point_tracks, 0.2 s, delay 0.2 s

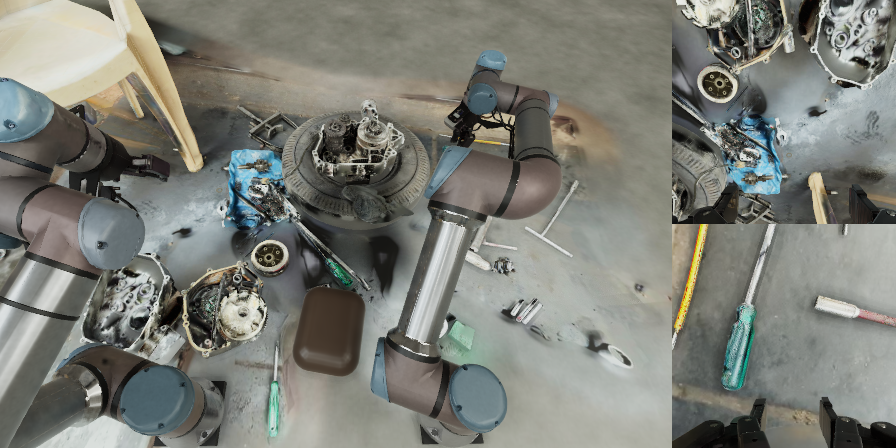R 416 -274 1251, -6 58 81, 8 81 -58, 46. L -386 -95 720, -1 11 99, -100 -1 -1, 88. Camera 980, 2 -56 -83
0: (468.8, 116.1, 1.154)
1: (453.8, 138.4, 1.270)
2: (459.0, 151.3, 1.232)
10: (104.4, 158.7, 0.600)
11: (115.1, 176.1, 0.719)
12: (169.4, 176.7, 0.720)

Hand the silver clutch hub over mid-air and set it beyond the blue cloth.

0: (463.6, 114.2, 1.063)
1: (445.1, 140.6, 1.173)
2: (453.9, 152.3, 1.139)
